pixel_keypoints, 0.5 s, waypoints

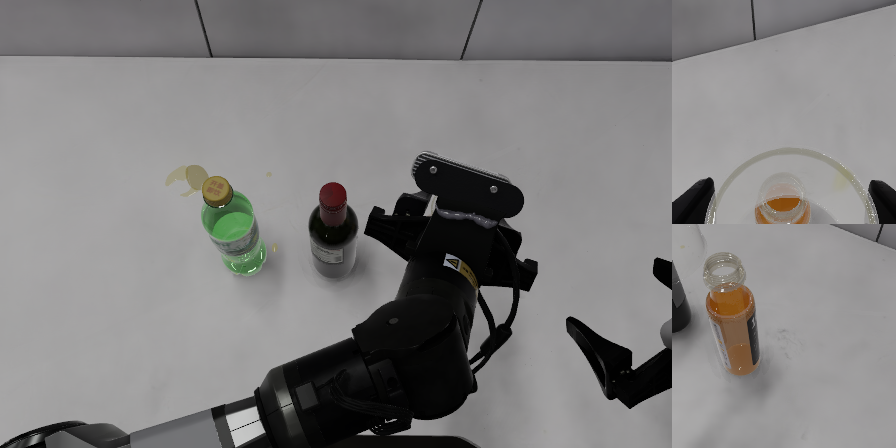R 268 72 588, -44 -47 77, 85 -49 18, 99. L 116 -12 591, 28 -44 85, 93 33 -13, 58. Camera 858, 0 -35 -94

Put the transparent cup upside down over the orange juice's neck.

R883743500733666499834565501 L614514585664451572594416570
